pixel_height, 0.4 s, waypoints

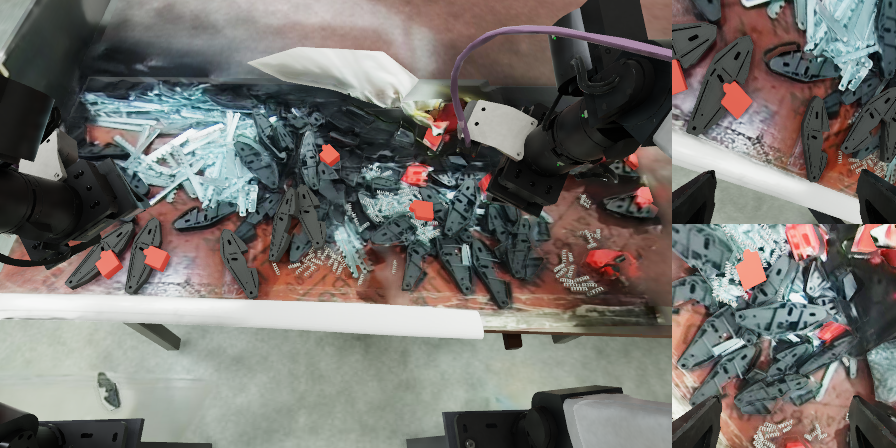R 236 409 313, -5 93 36, 45 -30 84, 66. L -263 429 247, 16 90 40, 82 -35 45, 72. Camera 607, 2 87 50, 100 -3 0

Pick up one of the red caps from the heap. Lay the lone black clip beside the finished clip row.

R433190095472464489482 L229250069467505510486
